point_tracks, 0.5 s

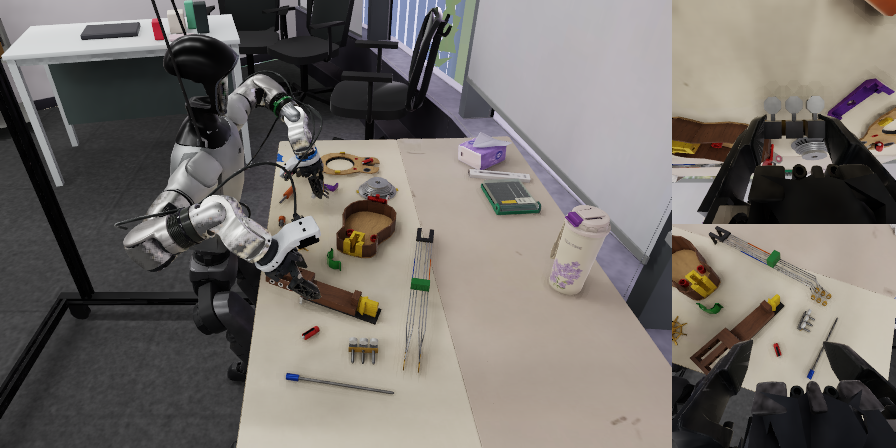R -48 100 878, 61 48 63, 35 55 -76, 81. L -44 -96 1354, 29 77 56, 0 -59 81, 58. Camera 768, 0 -81 -59
0: (263.1, 249.5, 0.802)
1: (301.3, 262.1, 0.916)
2: (318.7, 297.9, 0.840)
10: (306.3, 152.7, 1.286)
11: (320.7, 182.3, 1.385)
12: (319.9, 197.2, 1.322)

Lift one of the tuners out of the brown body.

0: (263.0, 249.5, 0.802)
1: (301.3, 262.1, 0.916)
2: (318.7, 297.9, 0.840)
10: (305.6, 152.8, 1.287)
11: (319.7, 183.6, 1.381)
12: (319.2, 195.8, 1.330)
